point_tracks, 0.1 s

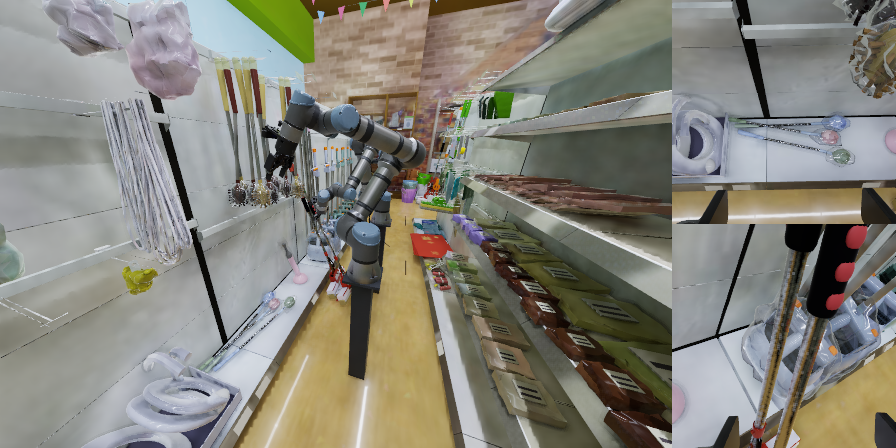R -123 -50 1517, -14 43 89, 70 -59 40, 88. L -250 -186 797, -46 77 44, 32 -32 89, 88. Camera 1093, 0 -93 -37
0: (321.3, 209.8, 1.410)
1: (314.9, 221.6, 1.496)
2: (325.1, 213.5, 1.538)
10: (284.5, 150.5, 0.744)
11: (281.9, 176.8, 0.845)
12: (265.9, 179.9, 0.750)

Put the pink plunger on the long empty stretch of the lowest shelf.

0: (314.6, 227.3, 1.404)
1: (308.4, 235.9, 1.501)
2: (319.5, 227.8, 1.533)
